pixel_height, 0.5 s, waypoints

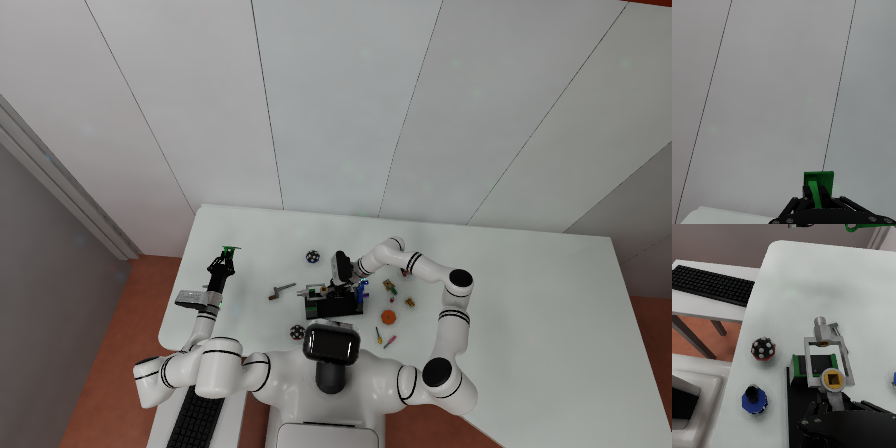R 16 1277 494, -50 86 -5, -11 0 99, 16. L -334 1208 590, 14 -3 99, 97 -21 -14, 10. Camera 1423, 2 86 51, 100 -3 0

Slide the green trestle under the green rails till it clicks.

R331291147500500500484 L231255209502523537490
